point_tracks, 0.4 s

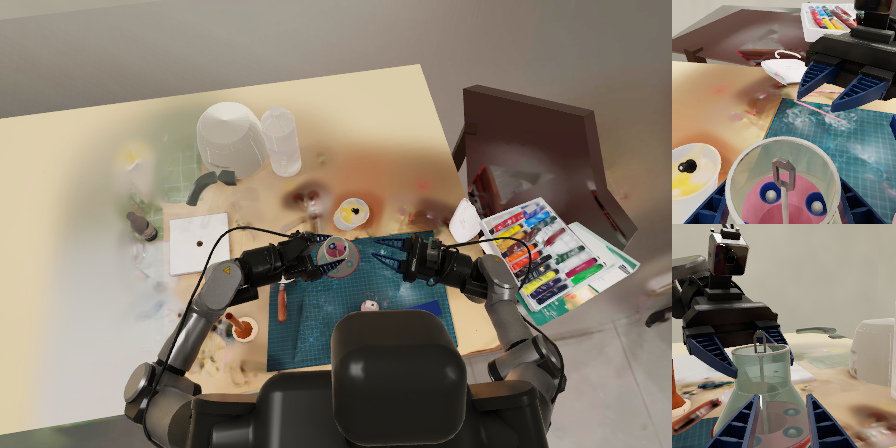R 102 60 1133, -96 -26 -5, 22 -89 39, 29. L -2 63 1130, 89 -21 41, 37 85 -37, 59. Camera 1217, -1 -39 -92
0: (424.0, 261.2, 1.139)
1: (375.5, 257.8, 1.123)
2: (379.2, 239.5, 1.142)
10: (289.6, 261.6, 1.081)
11: (341.2, 264.0, 1.115)
12: (329.3, 235.8, 1.144)

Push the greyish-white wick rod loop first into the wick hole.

0: (424.0, 261.5, 1.140)
1: (375.4, 258.3, 1.125)
2: (379.2, 239.7, 1.144)
10: (289.8, 262.4, 1.088)
11: (338.0, 257.2, 1.130)
12: (332.3, 243.9, 1.143)
